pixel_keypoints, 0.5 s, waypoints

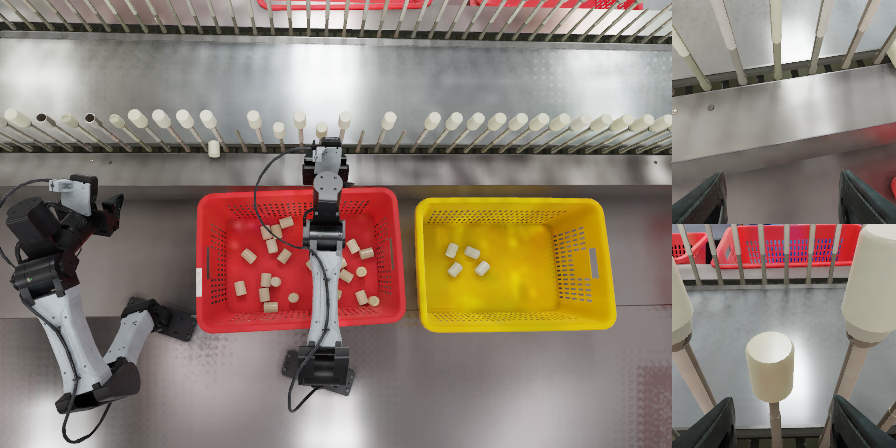R -26 -182 937, -3 -89 46, 100 -1 6, 47. L -507 -59 884, 8 -62 78, 99 16 2, 56. Camera 1081, 6 -17 -98

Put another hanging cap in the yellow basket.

R486426525469363522501364522 L239512500290465500253456500
